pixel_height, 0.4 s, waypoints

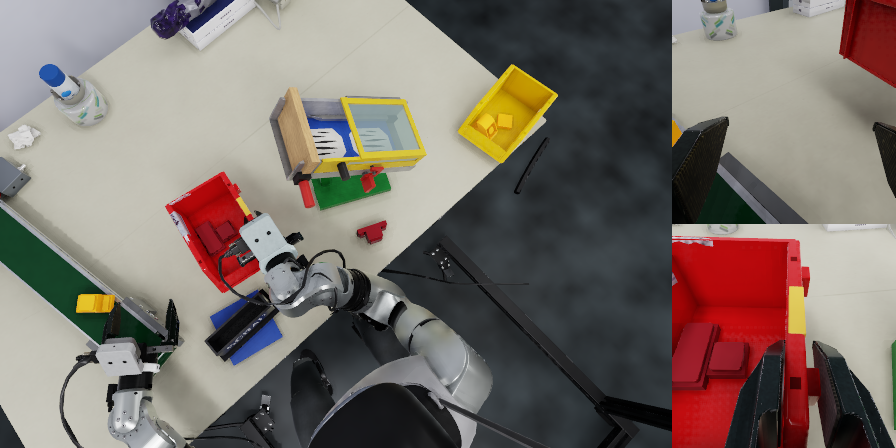R -141 678 194, -51 34 79, 83 -2 55, 16. L -321 707 47, -8 16 98, 100 4 7, 82. Camera 823, 0 96 26, 100 0 0

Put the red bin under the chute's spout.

R282221152498474501484 L149311120483512506500
